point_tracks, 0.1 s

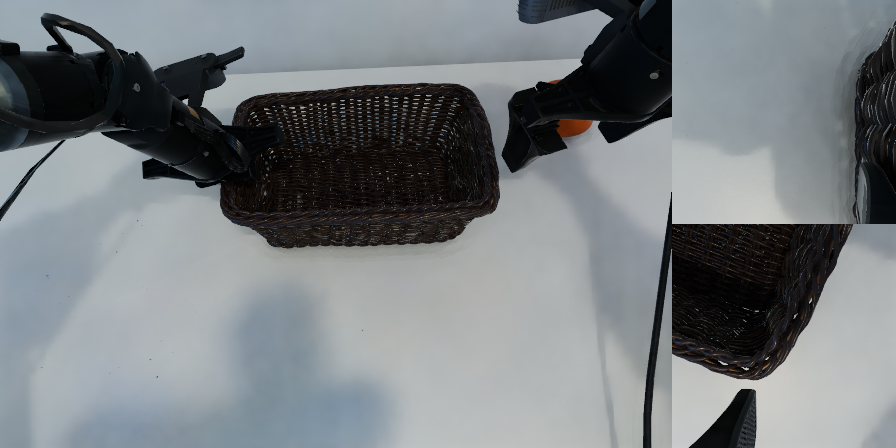R 206 -75 414, -11 39 91, 93 -28 23, 100. L -109 -62 550, 31 17 94, 94 -20 -27, 13. Camera 506, -3 -51 -86
0: (666.4, 40.5, 0.305)
1: (508.0, 157.3, 0.400)
2: (616.5, 126.1, 0.428)
10: (182.8, 137.6, 0.438)
11: (257.3, 169.4, 0.545)
12: (232.8, 175.7, 0.554)

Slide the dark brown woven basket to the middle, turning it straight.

10: (182.8, 137.6, 0.438)
11: (252.4, 170.6, 0.547)
12: (237.5, 174.4, 0.553)
